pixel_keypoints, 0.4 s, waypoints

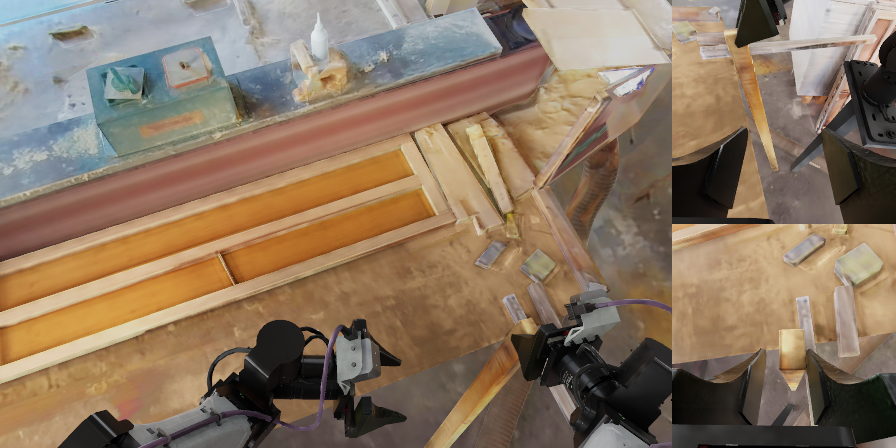R 303 175 825, -29 -53 80, 96 -13 26, 41. L 84 230 745, 99 6 14, 3 81 -59, 75. Camera 882, -1 -47 -88

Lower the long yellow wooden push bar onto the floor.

R784775375703676386743661388 L475741500563792502556698498
